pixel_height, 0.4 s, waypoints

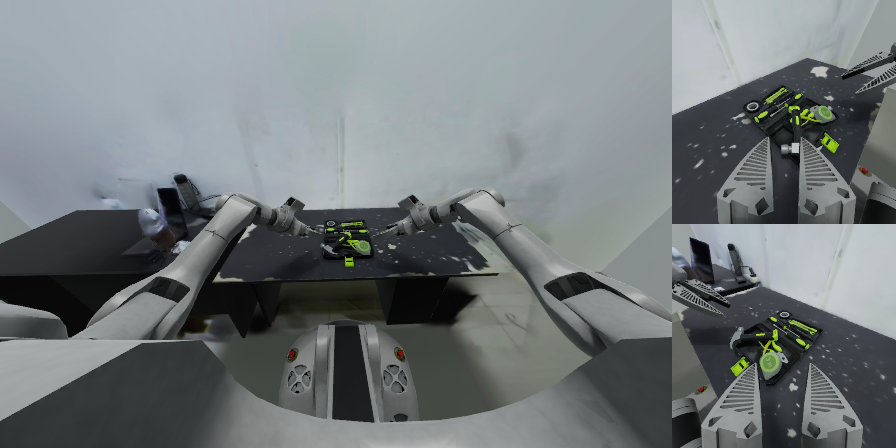R 193 479 661, -53 66 53, 71 0 70, 87. L -97 482 669, 53 66 53, 71 0 -71, 50. Base. Camera 616, -1 55 84, 100 2 0

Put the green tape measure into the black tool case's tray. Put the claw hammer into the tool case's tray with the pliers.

R383232137500500500502 L317233134500500500501
